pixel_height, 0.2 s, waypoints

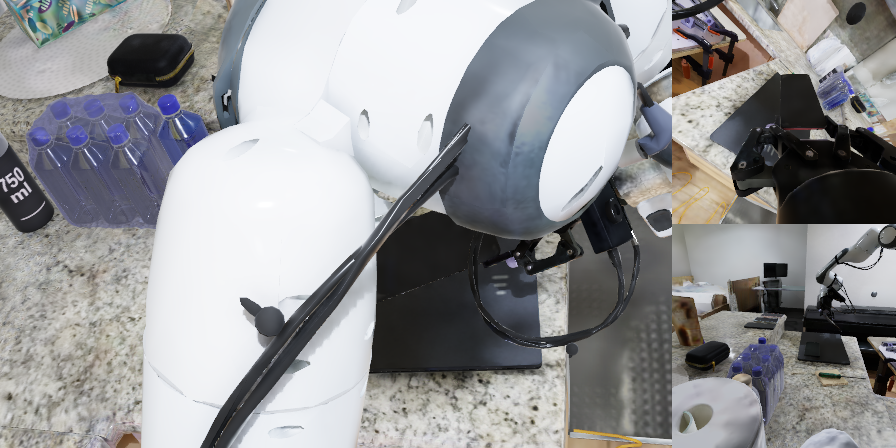R 4 650 608, -88 46 11, -21 -59 77, 77. Camera 789, -17 69 70, 97 24 0

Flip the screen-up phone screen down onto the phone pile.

R432206170557473498460
